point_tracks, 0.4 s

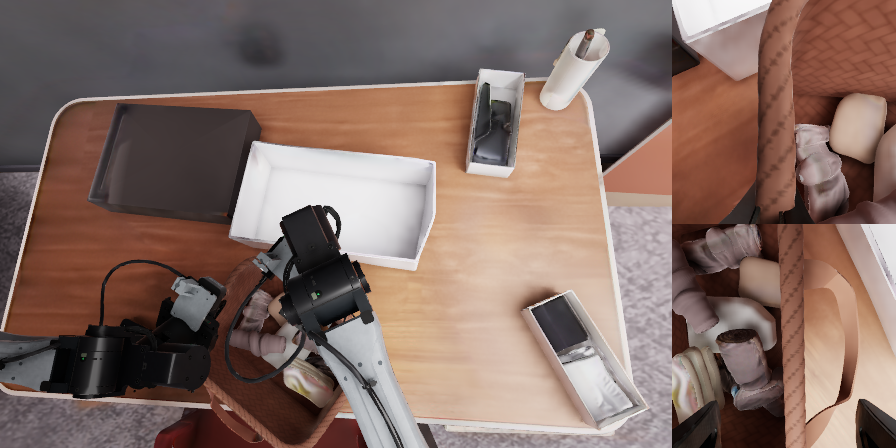R -30 116 646, -17 23 96, 60 -75 28, 68. L -211 143 730, 38 -32 87, 84 51 -18, 8. Camera 868, -13 -27 -95
0: (328.1, 292.4, 0.531)
1: (299.4, 320.1, 0.633)
2: (333.5, 275.7, 0.658)
10: (168.3, 342.6, 0.625)
11: (223.8, 308.4, 0.727)
12: (211.5, 300.0, 0.732)

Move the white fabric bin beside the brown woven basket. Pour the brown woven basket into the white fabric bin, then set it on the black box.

0: (323.0, 290.7, 0.569)
1: (298.0, 318.1, 0.672)
2: (330.3, 275.5, 0.696)
10: (168.3, 342.6, 0.625)
11: (222.1, 307.2, 0.728)
12: (213.2, 301.2, 0.731)
